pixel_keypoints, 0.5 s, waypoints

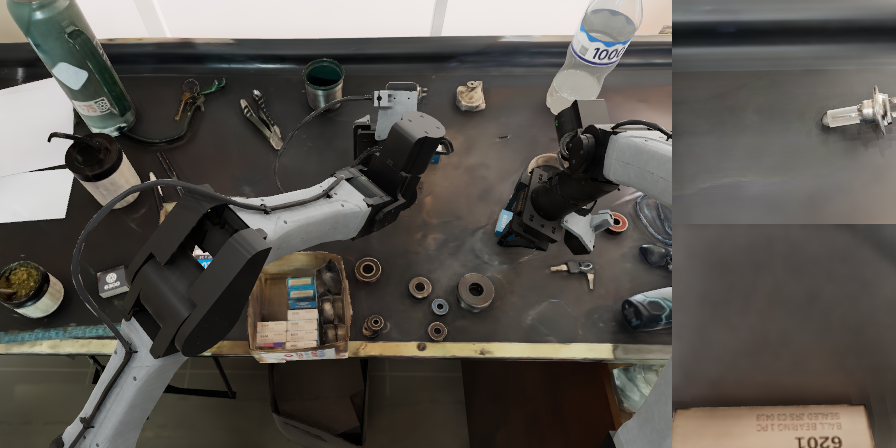R 282 1 783, -30 36 88, -37 81 -45, 64. L 86 -164 779, 4 -66 75, 100 0 -5, 67. Camera 708, -3 -49 -87

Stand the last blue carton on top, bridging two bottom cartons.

R725455500678468501667535498 L557392458585323456525327461
